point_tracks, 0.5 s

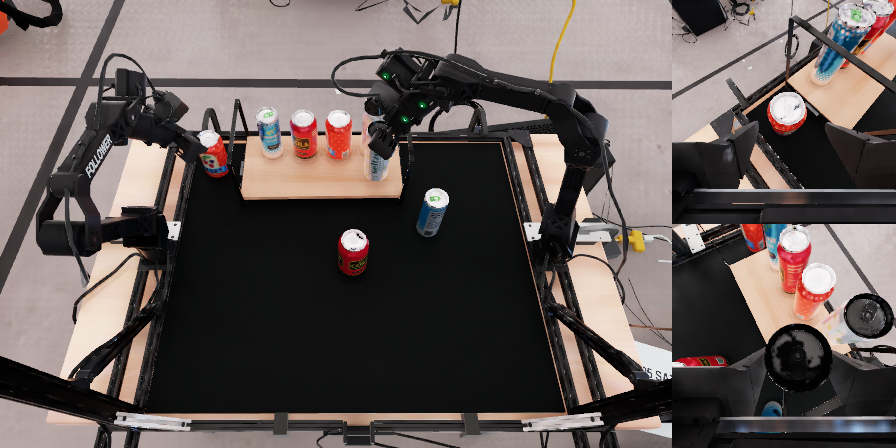R 94 -193 1001, -45 27 85, 43 -77 47, 58. L -337 -200 1060, 45 -1 89, 73 57 -36, 78. Camera 963, 0 -51 -86
0: (410.2, 110.9, 0.898)
1: (371.6, 149.2, 0.982)
2: (384.9, 125.2, 1.019)
10: (151.2, 129.8, 0.953)
11: (205.9, 149.8, 1.042)
12: (180.0, 128.6, 1.078)

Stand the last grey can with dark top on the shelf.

0: (407.5, 121.1, 0.923)
1: (371.3, 154.7, 1.012)
2: (382.0, 135.7, 1.040)
10: (151.2, 129.8, 0.953)
11: (206.1, 150.0, 1.042)
12: (179.8, 128.5, 1.078)
